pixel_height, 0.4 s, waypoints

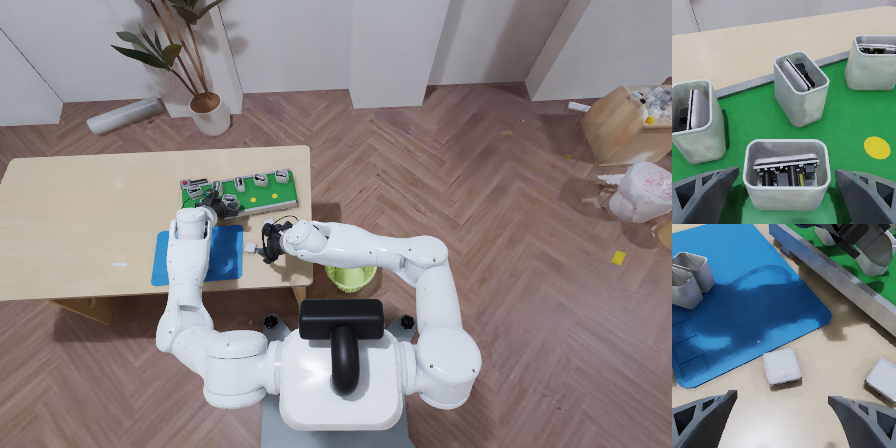R -237 1109 501, -65 70 29, 41 0 91, 57. L -393 1147 678, 17 65 74, 98 -1 -22, 60. Camera 1227, -1 89 46, 100 1 0

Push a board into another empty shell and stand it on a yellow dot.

R262245062504472508501 L219227094517491497501
